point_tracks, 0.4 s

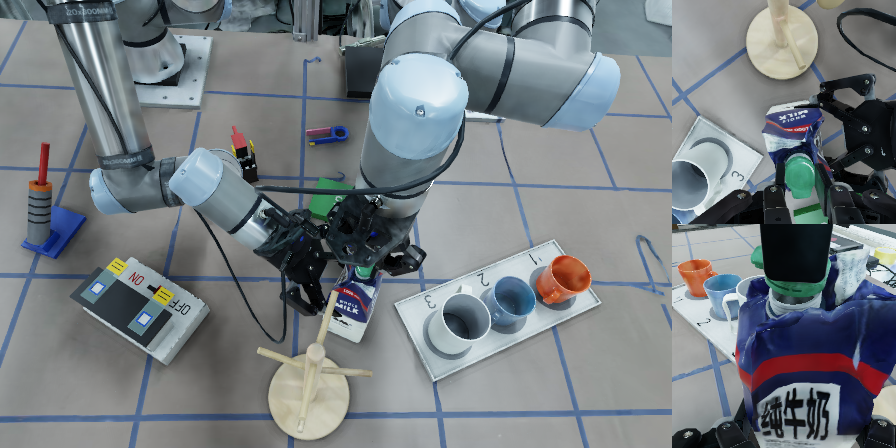R 19 115 720, 70 60 39, -39 77 -50, 76. L 44 55 617, -8 51 85, -84 -50 22, 27. Camera 772, 8 -51 -86
0: (293.7, 251.7, 0.674)
1: (357.9, 269.6, 0.744)
2: (335.8, 319.4, 0.697)
10: (381.3, 218.5, 0.514)
11: (352.9, 254.4, 0.622)
12: (381.4, 271.9, 0.612)

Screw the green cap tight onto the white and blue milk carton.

0: (293.7, 251.7, 0.674)
1: (353.5, 279.5, 0.734)
2: (340.7, 308.3, 0.707)
10: (380.1, 222.4, 0.521)
11: (360.2, 262.0, 0.626)
12: (372.2, 269.4, 0.621)
